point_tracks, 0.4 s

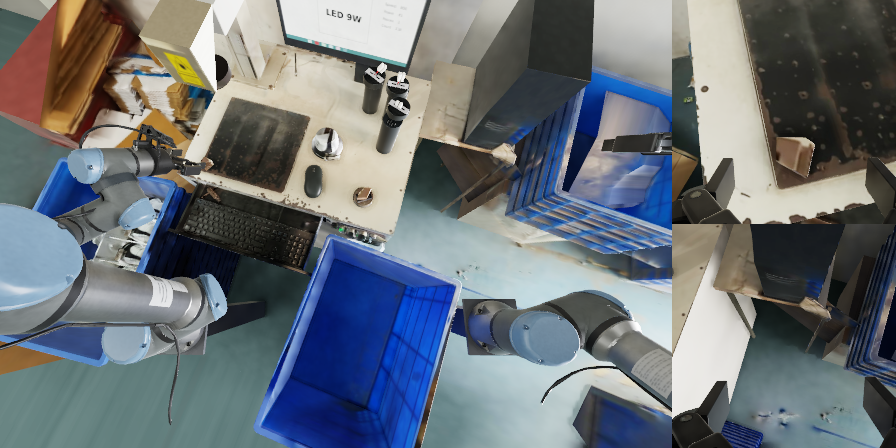R 545 -145 497, 2 -25 97, 100 2 -1, 87. L -463 -211 866, 28 -28 92, 87 47 -12, 88. Camera 868, 0 -24 -97
0: (716.4, 143.0, 0.381)
1: (599.4, 145.5, 0.498)
2: (657.7, 146.3, 0.497)
10: (160.7, 161.3, 0.756)
11: (206.9, 166.4, 0.860)
12: (180.1, 151.7, 0.873)

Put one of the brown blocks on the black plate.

10: (162.1, 161.2, 0.761)
11: (207.9, 166.5, 0.864)
12: (181.5, 151.6, 0.878)
